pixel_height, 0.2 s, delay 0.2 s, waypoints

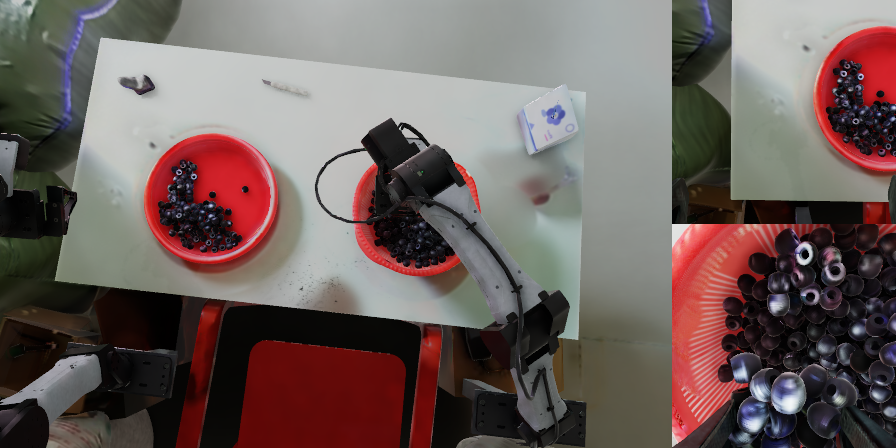R 115 934 203, 1 100 7, 100 0 -2, 50. L -431 752 173, 3 88 47, 100 1 -8, 98. Camera 1060, 0 98 17, 100 0 0

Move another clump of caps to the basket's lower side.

R385197100504513499495 L035195307
